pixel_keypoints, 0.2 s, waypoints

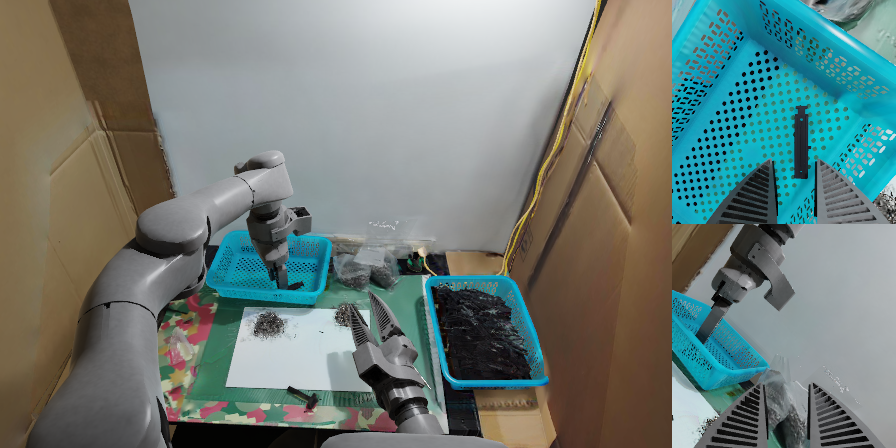R 57 164 949, -26 -60 76, 74 -63 -24, 40. L -140 141 1126, 1 70 71, 50 62 -61, 38. Camera 878, 0 -76 -65

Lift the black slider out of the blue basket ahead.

R548690500518632499538608501 L438542504447601506438580502
